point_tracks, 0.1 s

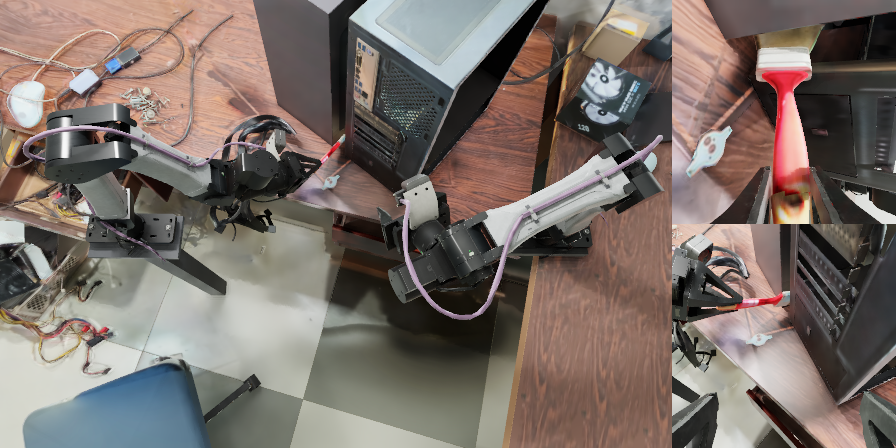R 119 -37 806, -38 -58 72, 90 -42 13, 74. L -50 -130 976, 77 -31 57, 46 -36 -81, 19. Camera 979, -1 -30 -95
0: (434.9, 243.3, 0.719)
1: (377.6, 214.7, 0.800)
2: (422.0, 193.6, 0.812)
10: (268.5, 179.6, 0.908)
11: (317.6, 162.4, 0.960)
12: (310.4, 170.4, 0.992)

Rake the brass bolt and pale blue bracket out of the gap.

0: (434.9, 243.3, 0.719)
1: (377.4, 214.8, 0.800)
2: (422.2, 193.4, 0.812)
10: (270.9, 175.9, 0.907)
11: (318.4, 159.4, 0.963)
12: (315.0, 163.7, 0.979)
